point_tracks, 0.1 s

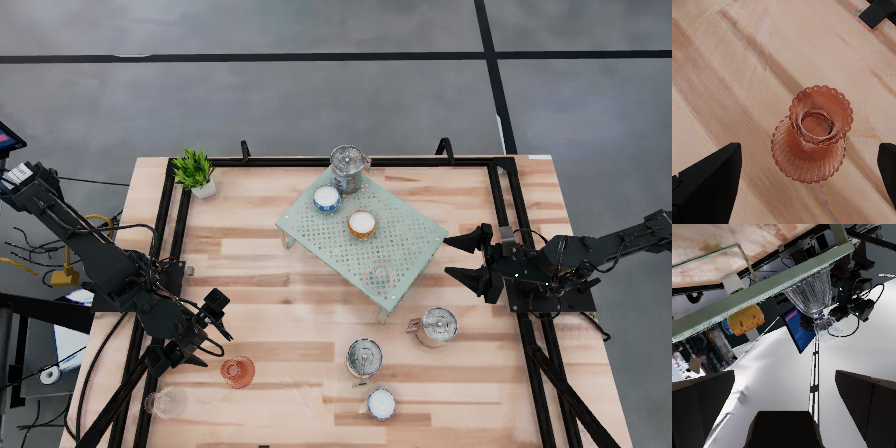R 227 63 761, -98 -14 12, -19 61 -77, 80. L -244 251 763, 50 69 53, -63 71 -32, 58. Camera 934, 0 -42 -91
0: (512.3, 265.0, 0.746)
1: (448.8, 239.5, 0.799)
2: (451.0, 273.4, 0.723)
10: (170.8, 315.8, 0.700)
11: (199.9, 365.3, 0.751)
12: (228.5, 333.8, 0.776)

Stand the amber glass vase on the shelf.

10: (169.4, 317.0, 0.703)
11: (198.4, 366.3, 0.754)
12: (226.9, 335.0, 0.778)
